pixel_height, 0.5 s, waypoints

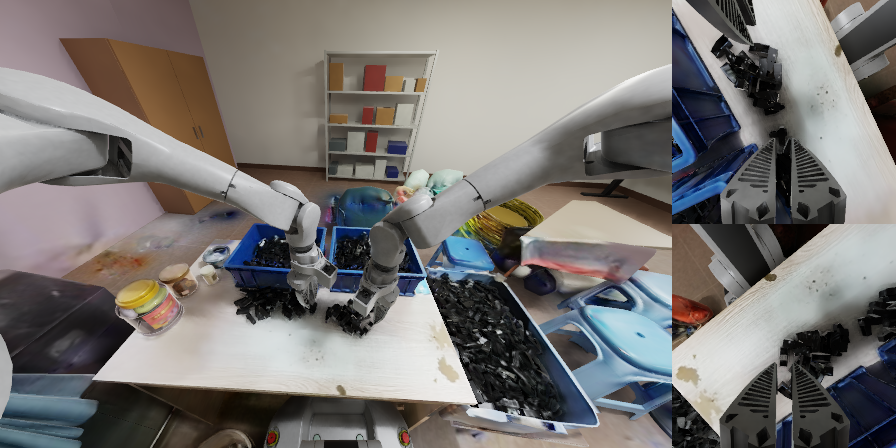R 117 574 305, 0 100 0, -77 0 64, 25. L -79 567 354, 0 100 -1, -51 0 -86, 25. Base. Camera 643, 1 59 81, 100 -1 0

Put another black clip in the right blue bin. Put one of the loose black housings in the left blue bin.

R370324025499502499501 L311307036500492499501 B500500500
